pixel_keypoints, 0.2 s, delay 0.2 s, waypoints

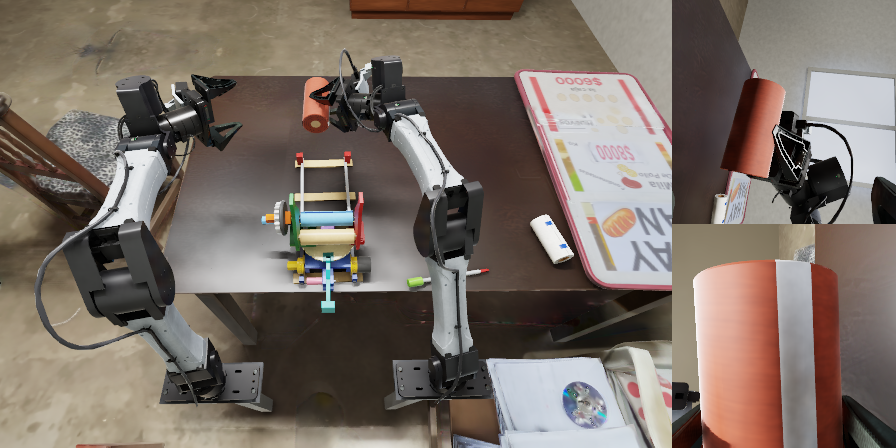R -36 -282 833, -85 -20 48, 36 44 82, 61. L -220 -252 748, 72 -48 50, 10 -64 -76, 96. Camera 843, 2 -51 -86

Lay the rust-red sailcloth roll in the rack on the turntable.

R488337459433310424436334387 L345353500394288504401358497
